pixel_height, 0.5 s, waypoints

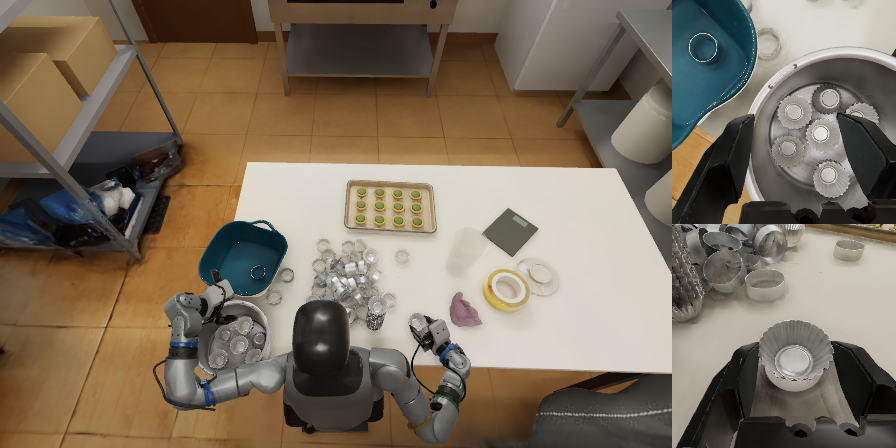R 244 1097 367, -48 33 81, 86 -1 52, 51. L -298 949 360, 44 85 30, 51 3 -86, 58. Camera 1123, -1 83 56, 100 1 0

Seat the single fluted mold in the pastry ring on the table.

R418323028498499500511 L227315154498537531502
